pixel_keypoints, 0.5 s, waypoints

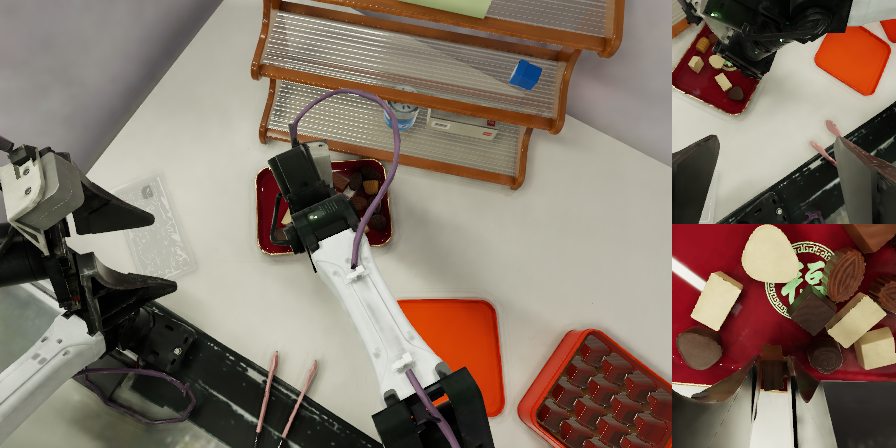R -35 10 749, -8 -13 99, 98 -17 6, 17. L -193 27 451, 84 -19 51, 46 76 -46, 86. Camera 761, 0 -27 -96

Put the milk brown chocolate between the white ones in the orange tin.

R489517394476503412495499411 L179585498333602500305483500
